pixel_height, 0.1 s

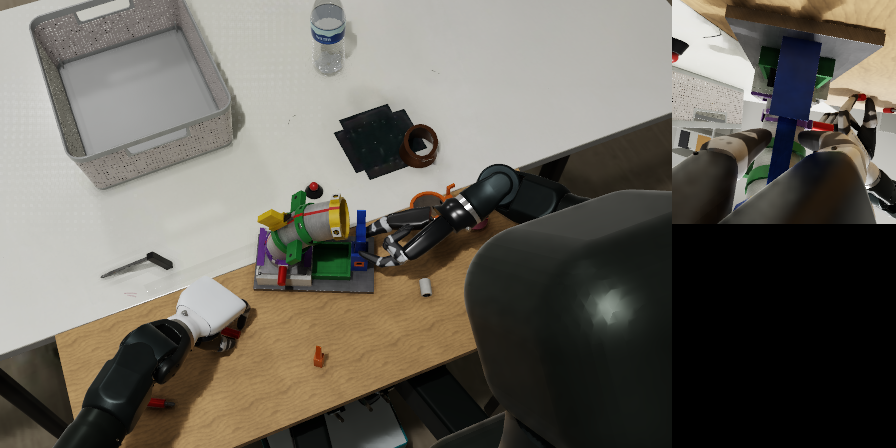R 40 1026 521, -92 39 8, -1 18 -98, 20, tips -21 55 216, -14 92 210, -21 60 145, -42 70 137, -64 81 133. L -161 1100 393, 35 93 -11, 35 -2 94, 21, tips 24 97 184, 18 139 182, 26 99 132, 45 106 120, 66 117 112. Camera 1107, 0 88 48, 100 0 0

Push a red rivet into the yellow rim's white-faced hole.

R361245080500500500508t500500500i500499500 L230332033501499502509i500499500
